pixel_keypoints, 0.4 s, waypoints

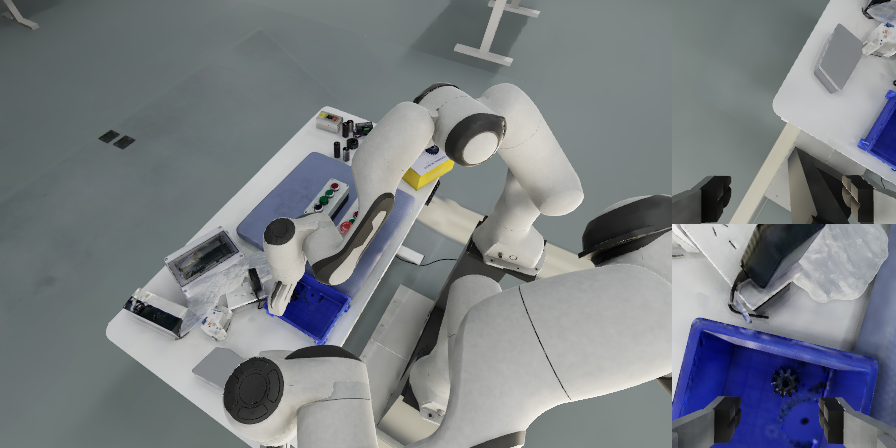R -125 181 1005, -1 59 81, 32 -77 56, 53. L -91 347 627, 0 58 81, 1 -81 58, 75. Camera 995, 0 -58 -82

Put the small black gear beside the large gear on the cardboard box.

R454578545453625540463588542 L439779500451749502446845497
